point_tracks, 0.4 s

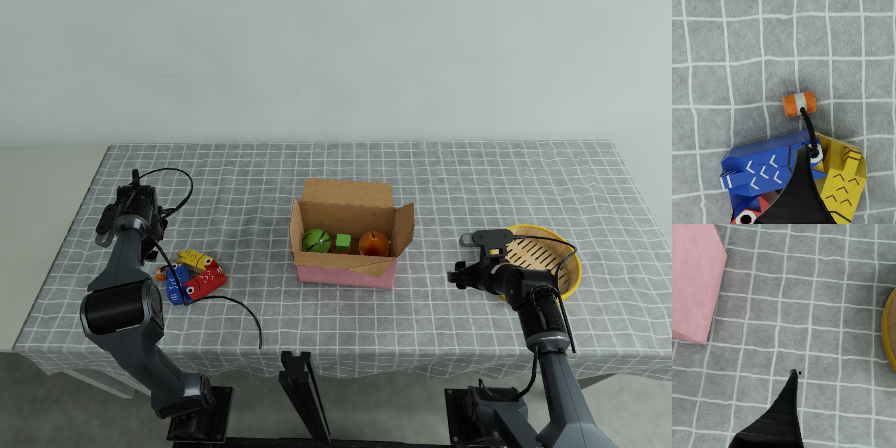R 291 98 838, -1 0 100, 100 -5 1, 60. L -439 56 949, -22 47 86, 8 -87 49, 53. Camera 939, -2 -57 -82
0: (496.5, 278.2, 0.718)
1: (454.3, 271.2, 0.837)
2: (491.9, 269.2, 0.838)
10: (143.6, 224.2, 0.847)
11: (158.2, 234.2, 0.967)
12: (148.8, 261.2, 0.932)

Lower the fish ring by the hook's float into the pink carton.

0: (496.5, 278.1, 0.718)
1: (454.1, 271.1, 0.837)
2: (491.9, 269.1, 0.838)
10: (143.0, 231.1, 0.880)
11: (158.0, 244.3, 0.998)
12: (150.8, 270.4, 0.957)
